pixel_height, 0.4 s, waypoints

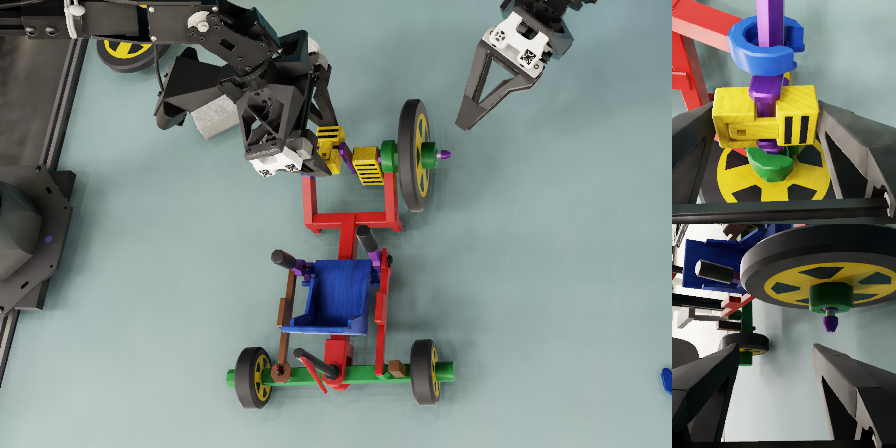R -29 596 350, -71 35 -61, 4 88 47, 39. L -184 618 348, 25 95 -18, 10 16 98, 51. Camera 707, -25 89 37, 96 27 0

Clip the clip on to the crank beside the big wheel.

R457158140525465496494 L326145090500500500488
